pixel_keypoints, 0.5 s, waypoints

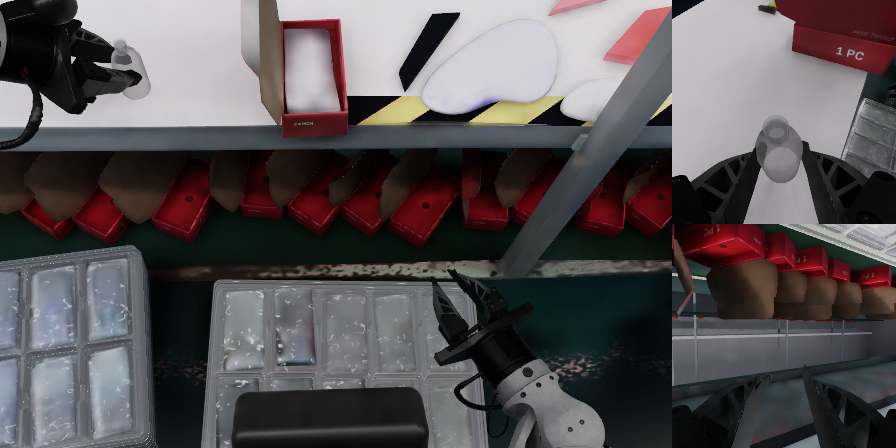R 151 77 978, -49 -72 49, -87 43 -24, 31. L -236 -177 793, 57 -3 82, 51 80 -33, 33. Camera 1117, 4 -43 -90

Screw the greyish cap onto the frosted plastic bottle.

R659686500624569501591596499 L197244507297280513290261499
